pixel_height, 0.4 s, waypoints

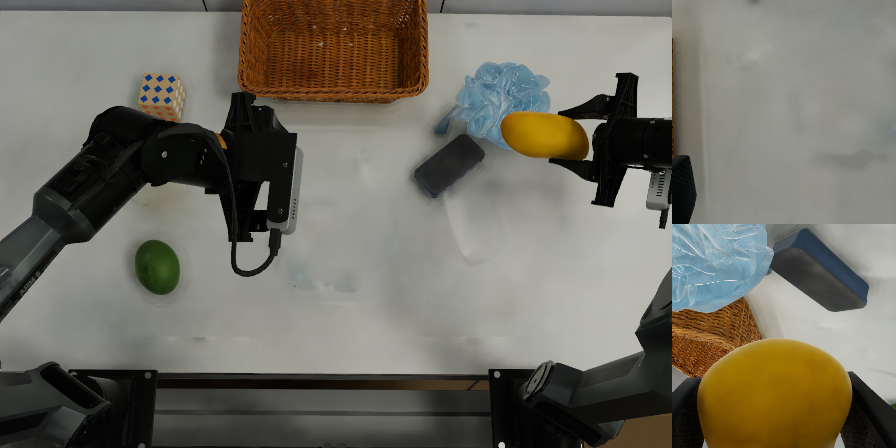R 305 773 348, -58 73 37, -17 33 -93, 55. L -68 710 272, 47 86 20, -2 23 -97, 88. Camera 948, 0 96 29, 100 0 0

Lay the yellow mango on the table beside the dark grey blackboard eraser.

R551171087479502503493 L279176238500500500501
